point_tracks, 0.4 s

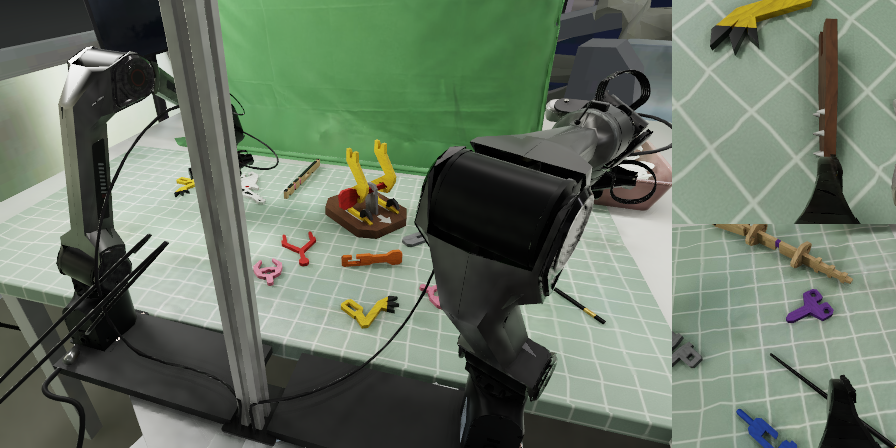R 351 -59 662, 29 19 94, 93 20 -32, 34. L -278 -104 1030, -30 38 88, 86 -29 42, 32. Camera 531, 0 -84 -54
0: (583.8, 160.0, 0.549)
1: (545.4, 182.5, 0.670)
2: (583.6, 188.3, 0.653)
10: (223.2, 154.6, 0.925)
11: (230.2, 178.1, 1.041)
12: (209.0, 183.4, 1.019)

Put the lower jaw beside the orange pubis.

0: (583.7, 160.1, 0.549)
1: (545.6, 182.6, 0.670)
2: (583.3, 188.4, 0.653)
10: (222.3, 156.8, 0.930)
11: (228.2, 180.7, 1.045)
12: (207.2, 185.7, 1.022)
